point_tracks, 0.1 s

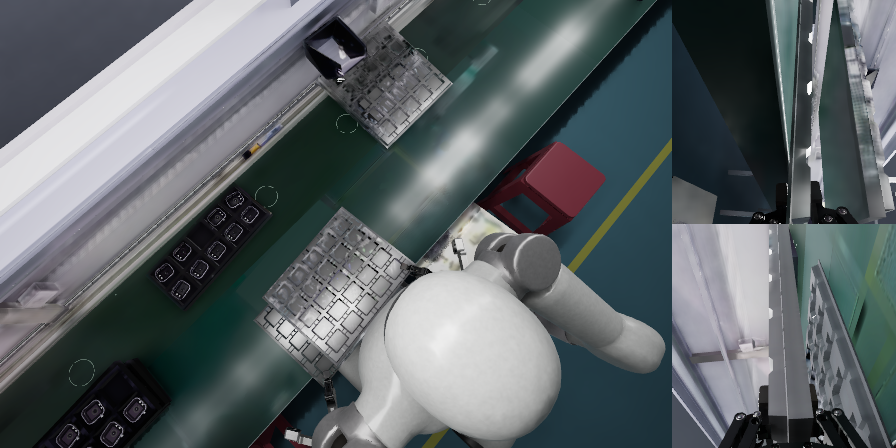R 207 131 1066, -93 -32 15, 5 28 96, 23. L -26 447 1057, -19 -92 35, -8 -34 -94, 15. Camera 1142, 0 -24 -97
0: (444.6, 282.0, 1.048)
1: (406.2, 266.8, 1.045)
2: (404.3, 269.1, 1.086)
10: (334.6, 420.0, 1.016)
11: (326.5, 375.4, 1.041)
12: (327.6, 374.7, 1.073)

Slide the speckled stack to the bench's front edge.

0: (444.7, 280.4, 1.042)
1: (405.6, 265.7, 1.048)
2: (404.7, 266.8, 1.068)
10: (334.6, 419.9, 1.016)
11: (326.8, 375.2, 1.048)
12: (327.5, 374.8, 1.067)
